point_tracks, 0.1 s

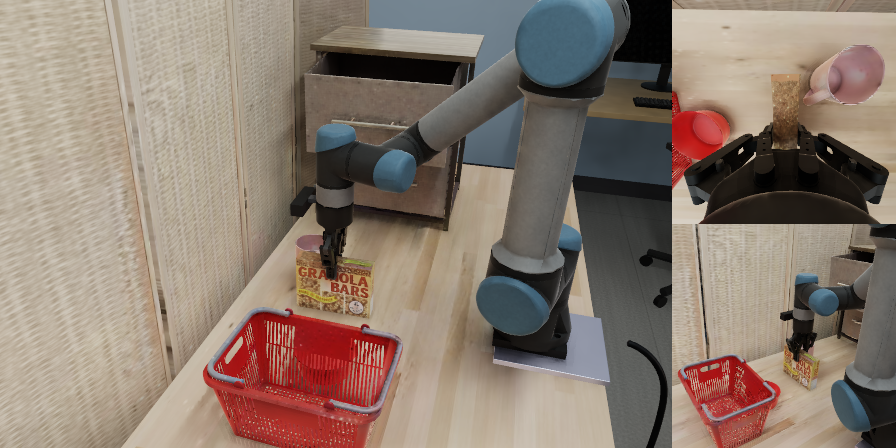R -4 89 1223, -1 88 47, 27 -45 85, 32. Camera 752, 0 -89 -46
0: (334.6, 215.6, 1.167)
1: (330.8, 272.8, 1.200)
2: (337.5, 260.2, 1.245)

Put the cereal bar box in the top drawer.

0: (335.1, 208.1, 1.158)
1: (331.0, 265.8, 1.192)
2: (337.7, 253.4, 1.237)
